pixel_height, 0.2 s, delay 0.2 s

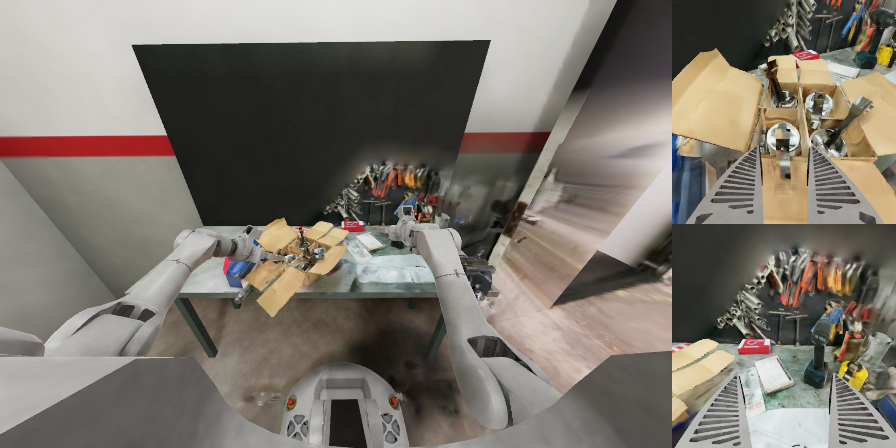R 250 449 751, 1 44 90, 100 -3 0, 117. L -280 564 703, 38 67 64, 87 -1 -50, 64. Base. Camera 703, 0 49 87, 100 1 0

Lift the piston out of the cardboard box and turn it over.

L279257125500501500496
